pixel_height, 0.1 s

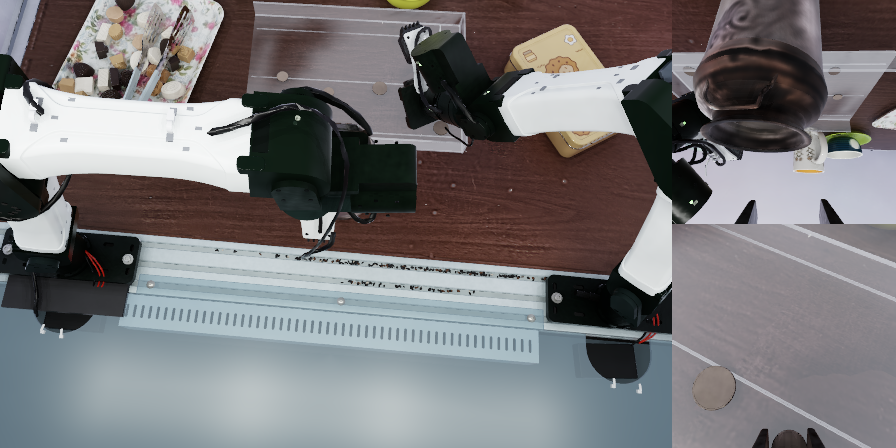R 137 800 476, -27 76 58, 91 1 42, 20. L -2 614 297, 10 77 63, -99 5 9, 34. Camera 817, 1 95 30, 100 -2 0

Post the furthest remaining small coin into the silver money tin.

R416083042500501498491 L284136220482476476501
